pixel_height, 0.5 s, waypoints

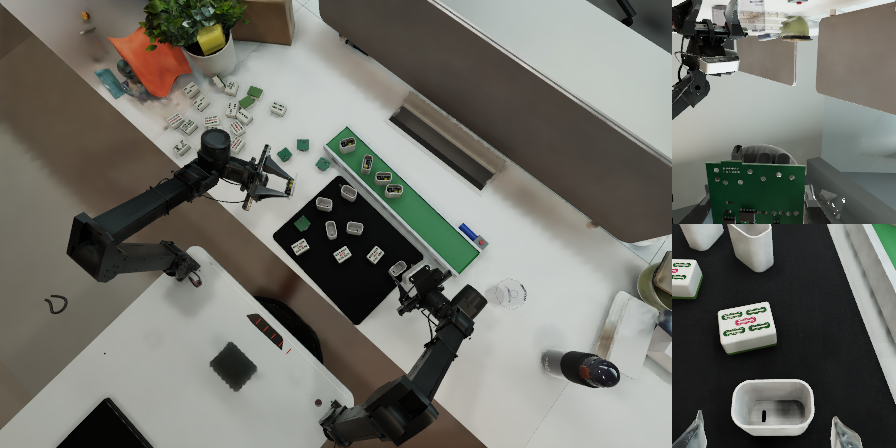R 191 998 103, -48 58 65, 81 0 59, 59. L -120 836 301, 95 18 -27, 28 0 96, 38. Camera 1071, 0 97 24, 100 0 0

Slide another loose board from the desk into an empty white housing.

R401271036500500499501 L287187234500500500487
